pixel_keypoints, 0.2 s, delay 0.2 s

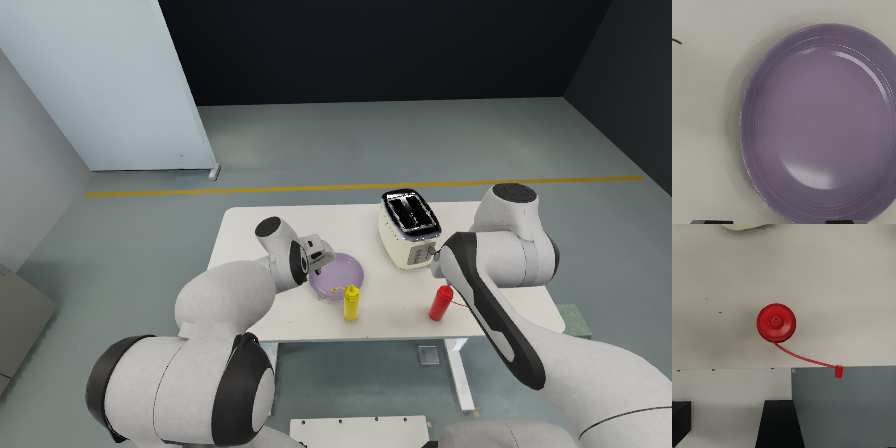R 320 133 751, 5 67 74, 100 -4 -4, 78. L -79 159 983, 31 54 78, 88 -47 -2, 35. Camera 961, -2 -68 -74

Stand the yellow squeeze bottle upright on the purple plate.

L485543410505576414482582417
